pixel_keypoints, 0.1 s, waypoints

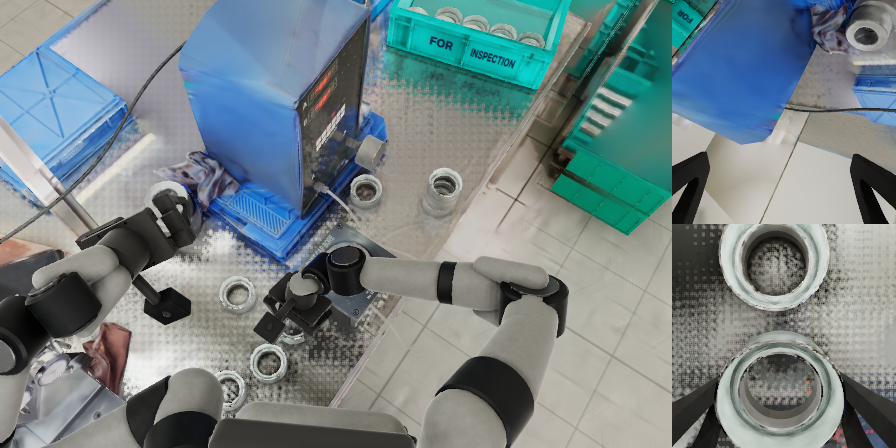R -82 192 1089, -20 66 72, -81 -53 26, 69. L -239 -8 747, 9 -42 90, -88 38 27, 89. Camera 1115, 1 -44 -90

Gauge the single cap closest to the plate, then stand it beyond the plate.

R465596511466659515446638505
